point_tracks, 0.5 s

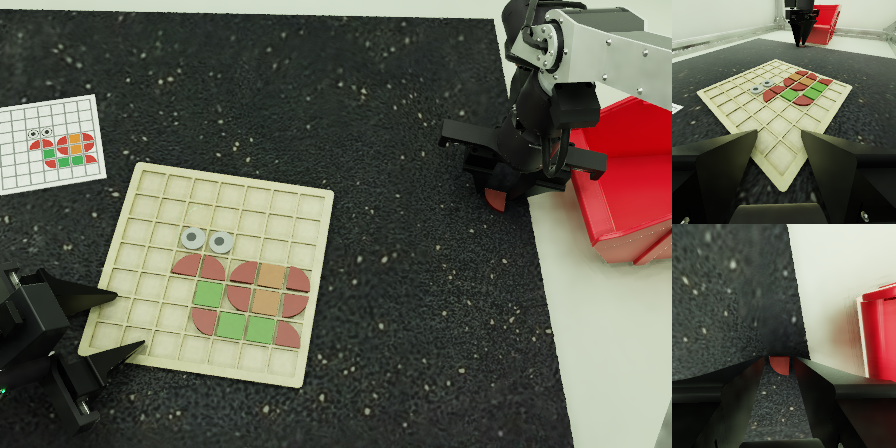R 178 -39 797, -10 44 89, 98 21 0, 35. L -206 94 690, 60 -14 79, 56 78 -28, 53. Camera 691, 10 -44 -89
0: (535.4, 128.0, 0.690)
1: (473.4, 183.4, 0.797)
2: (522.1, 194.1, 0.797)
10: (-2.7, 359.0, 0.595)
11: (137.7, 354.7, 0.679)
12: (101.3, 291.6, 0.700)

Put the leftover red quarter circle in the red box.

0: (535.1, 128.8, 0.690)
1: (481.4, 186.1, 0.797)
2: (513.7, 193.2, 0.797)
10: (5.5, 347.1, 0.585)
11: (138.6, 351.3, 0.678)
12: (100.2, 291.8, 0.699)
